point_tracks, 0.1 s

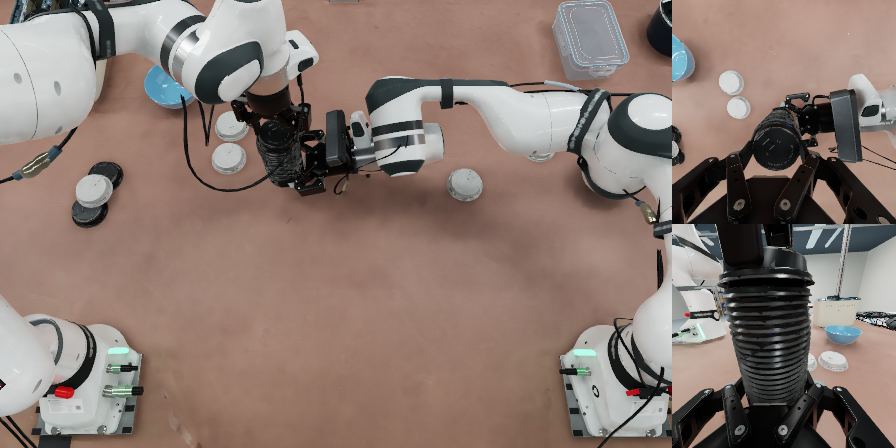R -124 -127 1073, -96 11 25, -1 -93 37, 84. L -116 -177 951, 1 37 93, 98 19 -8, 74. Camera 1034, -1 -36 -93
0: (332.1, 159.1, 1.043)
1: (279.3, 188.0, 1.054)
2: (280.9, 146.4, 1.093)
10: (268.8, 96.6, 0.839)
11: (300.4, 138.2, 0.947)
12: (253.9, 130.0, 0.954)

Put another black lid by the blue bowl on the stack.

0: (332.2, 159.1, 1.043)
1: (279.5, 185.7, 1.056)
2: (280.9, 148.5, 1.091)
10: (267.5, 98.4, 0.840)
11: (289.8, 137.6, 0.950)
12: (263.0, 132.9, 0.954)
